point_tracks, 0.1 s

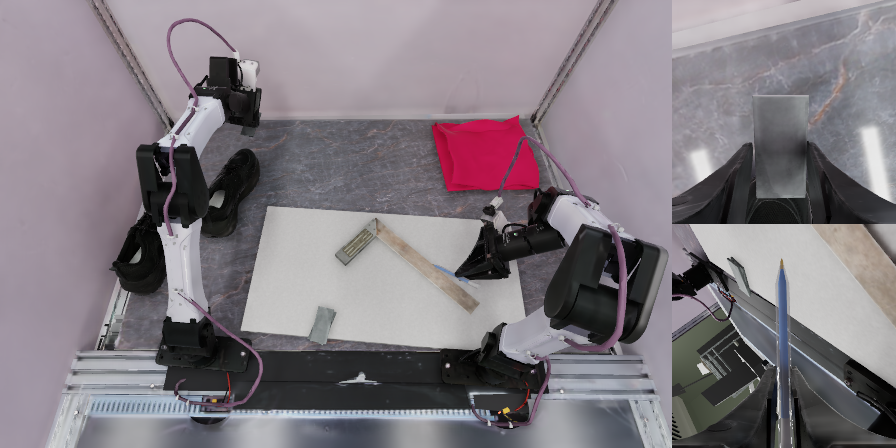R 267 102 780, -75 31 58, 63 59 51, 9. L -236 -287 1016, 13 -25 96, 98 20 -8, 37. Camera 851, -3 -50 -87
0: (522.0, 257.7, 0.710)
1: (459.3, 268.6, 0.773)
2: (465.6, 275.7, 0.788)
10: (232.7, 118.7, 0.901)
11: (260.2, 121.4, 1.014)
12: (240.3, 117.8, 1.019)

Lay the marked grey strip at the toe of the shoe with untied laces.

0: (522.0, 257.8, 0.710)
1: (460.3, 269.7, 0.775)
2: (464.7, 274.6, 0.786)
10: (231.9, 117.2, 0.923)
11: (257.5, 120.2, 1.036)
12: (243.0, 117.6, 1.041)
